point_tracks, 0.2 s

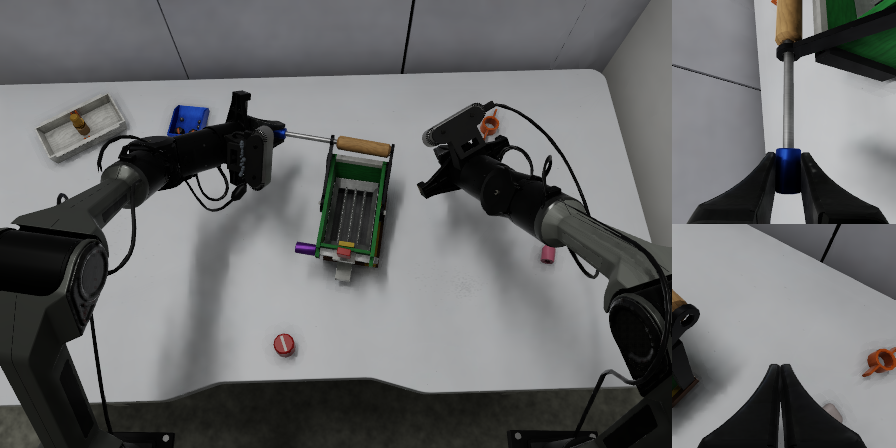R 167 -110 852, -27 -37 89, 86 -51 5, 0. L -97 -146 869, 67 -28 69, -11 88 46, 17. Camera 853, -1 -40 -92
0: (481.0, 175.8, 0.746)
1: (436.7, 156.8, 0.852)
2: (447.6, 150.4, 0.853)
10: (213.5, 146.0, 0.786)
11: (274.6, 143.7, 0.878)
12: (276.0, 121.7, 0.861)

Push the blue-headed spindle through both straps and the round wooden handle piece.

0: (478.3, 180.3, 0.756)
1: (432.9, 159.0, 0.860)
2: (443.5, 152.6, 0.861)
10: (213.5, 146.1, 0.786)
11: (274.9, 138.7, 0.874)
12: (275.7, 126.8, 0.865)
